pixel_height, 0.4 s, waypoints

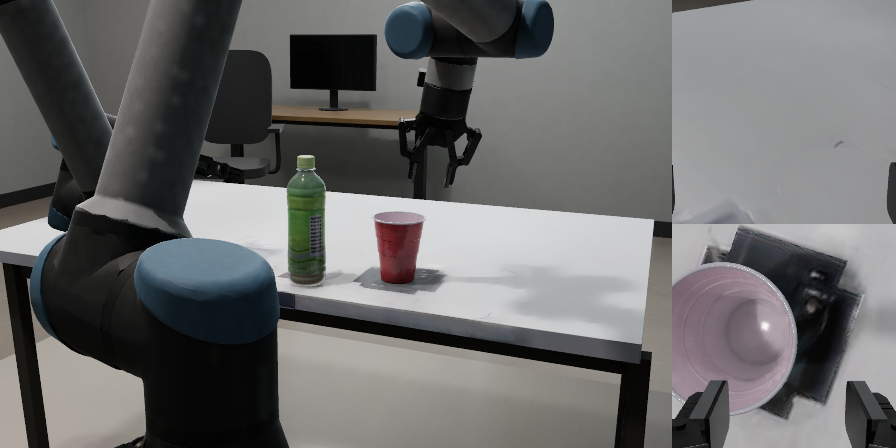R 158 214 1239, -12 97 20, 99 13 -6, 47. L -195 225 1326, 74 34 58, 62 0 -79, 85. Camera 405, 0 23 97, 100 0 0

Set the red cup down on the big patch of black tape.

R432172197501500499499 L226172181500500500501
